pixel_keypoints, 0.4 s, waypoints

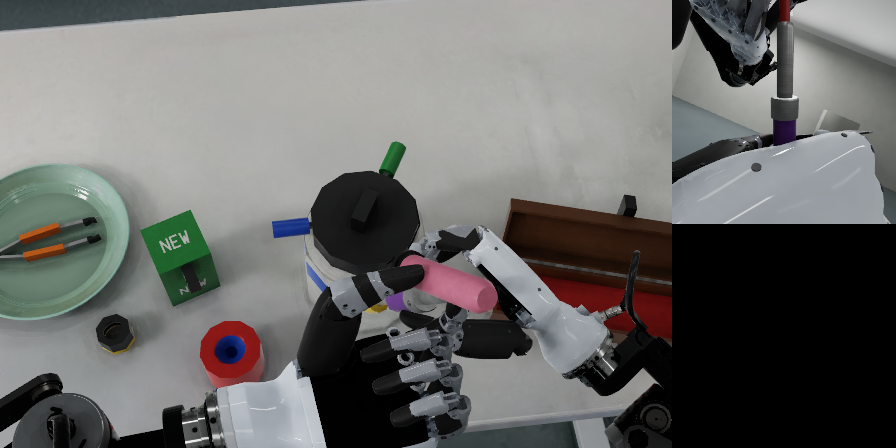R 52 61 682, -93 11 -34, -15 -99 8, 17, tips -26 119 184, -32 163 205, -38 125 157, -59 130 148, -79 136 140. L 61 34 519, 46 -82 -34, 84 28 48, 18, tips 10 118 196, 12 172 202, 23 127 151, 45 133 145, 66 138 140. Camera 888, 0 -47 -88

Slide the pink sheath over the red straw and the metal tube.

R691583500567631501563594499t500500500i500500500 L580840482671605503644588531i500500500
